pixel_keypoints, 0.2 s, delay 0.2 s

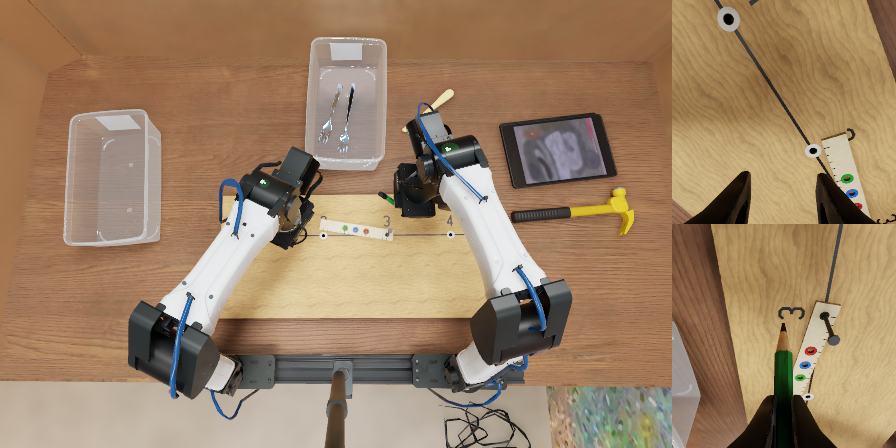R 131 -43 798, -25 23 94, 5 97 -23, 10. L -91 7 807, 2 20 98, 52 -84 16, 35. Camera 919, -2 -20 -98

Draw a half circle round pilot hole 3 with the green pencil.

R581476602531491537532504541 L448486500463491500451519501
